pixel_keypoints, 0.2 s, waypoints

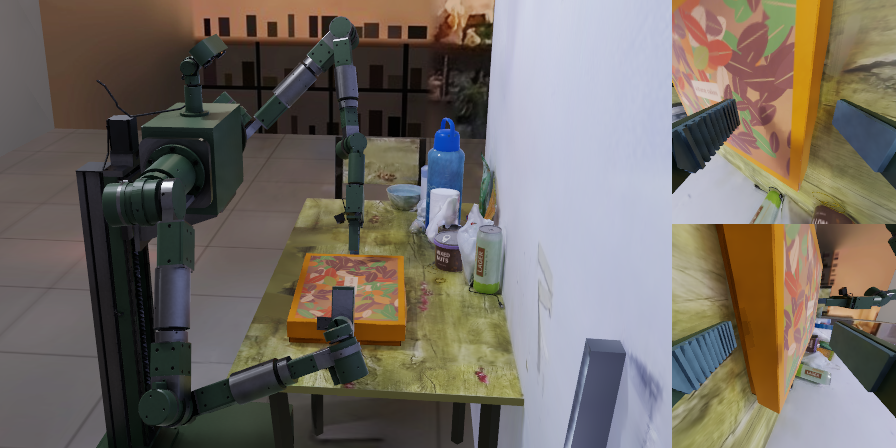R 21 207 1679, 6 5 100, 3 -100 5, 86. L 47 62 2039, -3 98 -18, 6 18 98, 85. Camera 835, 0 -94 -34

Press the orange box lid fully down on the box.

R506643480508673481509602481 L520450506520522508518511505
